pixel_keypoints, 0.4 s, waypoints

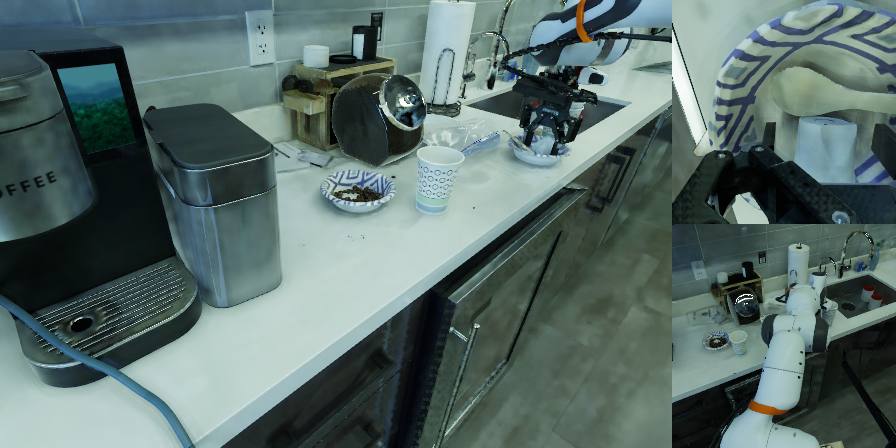R 527 -192 1012, -2 84 54, -52 -47 71, 73. Camera 404, 2 -84 -55

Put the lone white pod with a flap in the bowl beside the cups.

R727279460730363459693346467
